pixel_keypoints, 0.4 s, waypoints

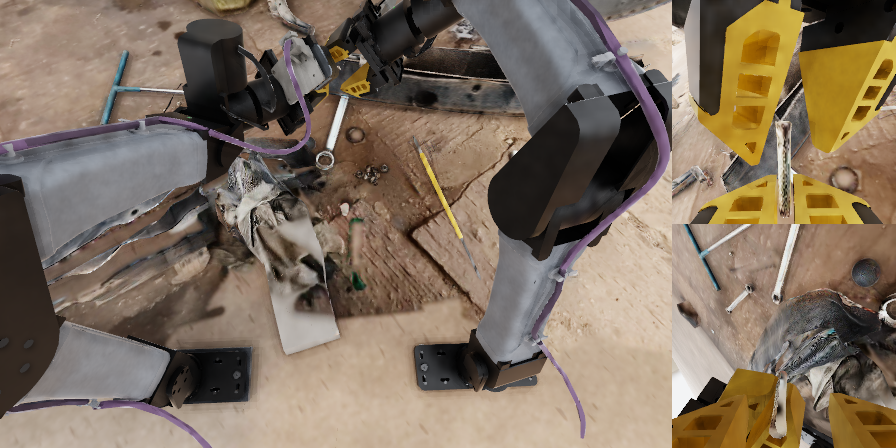R 4 -238 482, -74 18 65, 63 53 57, 37. L -25 -226 488, 70 -49 52, 49 86 16, 4. Camera 584, 2 -33 -94

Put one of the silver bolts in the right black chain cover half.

R569205495493255505509287487 L422320501487297500481280502
